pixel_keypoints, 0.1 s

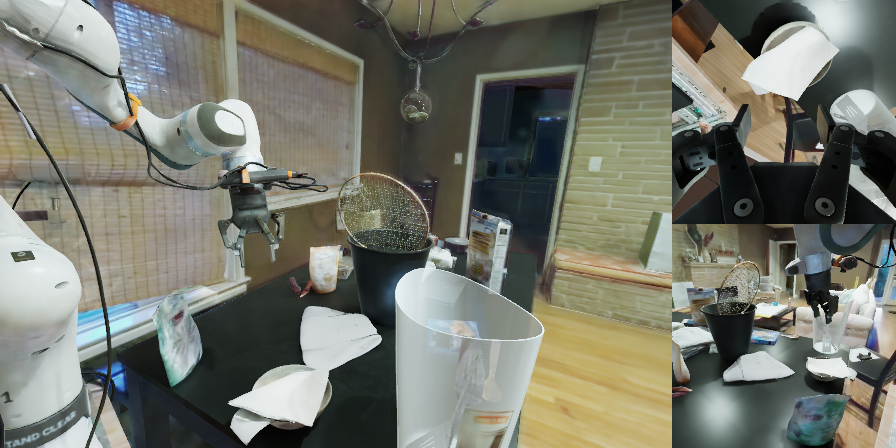R -166 80 697, 17 98 -9, 93 -13 35, 60. Camera 547, 2 -98 -21

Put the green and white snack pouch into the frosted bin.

R399475517386560523421553514
